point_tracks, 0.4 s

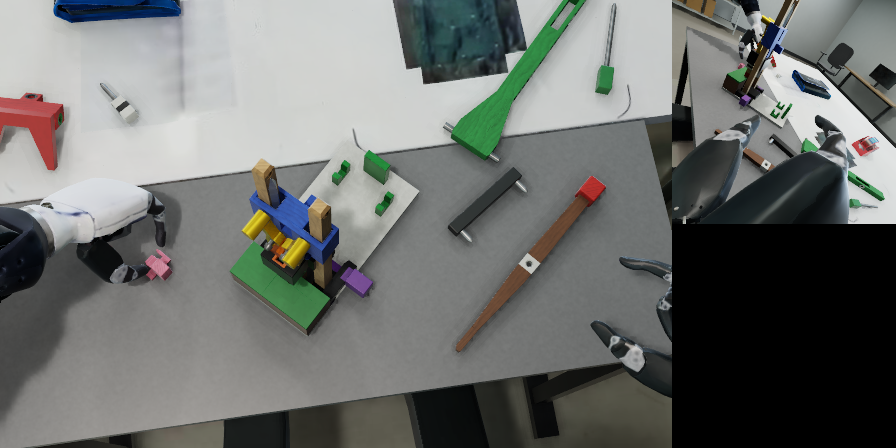R 258 69 855, -89 -37 27, 30 -92 -27, 57, tips 21 83 175, 23 157 190, 2 93 123, -16 98 125, -34 101 121. L -202 35 1008, 38 55 75, 49 -80 34, 27, tips 11 91 169, 14 139 181, 20 94 118, 37 92 111, 53 94 119. Camera 1018, 0 -27 -96
0: (745.8, 351.6, 0.823)
1: (599.3, 335.7, 0.865)
2: (630.7, 261.4, 0.845)
3: (0.021, 0.083, 0.175)
4: (0.023, 0.157, 0.190)
5: (0.002, 0.093, 0.123)
6: (-0.016, 0.098, 0.125)
7: (-0.034, 0.101, 0.121)
10: (86.9, 193.3, 0.918)
11: (162.6, 238.8, 1.016)
12: (138.6, 274.3, 0.999)
13: (0.011, 0.091, 0.169)
14: (0.014, 0.139, 0.181)
15: (0.020, 0.094, 0.118)
16: (0.037, 0.092, 0.111)
17: (0.053, 0.094, 0.119)

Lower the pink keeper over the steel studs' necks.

0: (745.7, 351.7, 0.823)
1: (599.1, 336.3, 0.866)
2: (630.9, 261.0, 0.845)
3: (0.020, 0.083, 0.175)
10: (90.9, 198.3, 0.924)
11: (166.8, 241.3, 1.023)
12: (140.2, 280.3, 1.005)
13: (0.011, 0.092, 0.169)
